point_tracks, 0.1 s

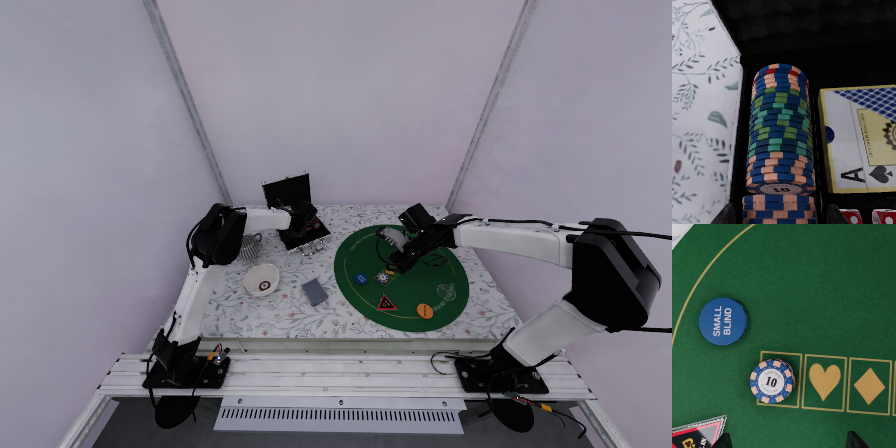R 193 129 694, -33 49 81, 67 -48 56, 59. L -214 37 910, -44 11 89, 86 -22 45, 47. Camera 651, -1 -77 -64
0: (416.8, 248.3, 0.597)
1: (387.4, 269.7, 0.672)
2: (399.7, 255.9, 0.717)
10: (294.1, 230.0, 0.803)
11: (294.3, 230.6, 0.926)
12: (279.5, 234.2, 0.895)

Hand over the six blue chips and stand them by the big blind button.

0: (416.8, 248.3, 0.597)
1: (387.4, 269.7, 0.672)
2: (399.8, 255.8, 0.717)
10: (294.1, 230.0, 0.803)
11: (294.2, 230.6, 0.925)
12: (279.5, 234.3, 0.895)
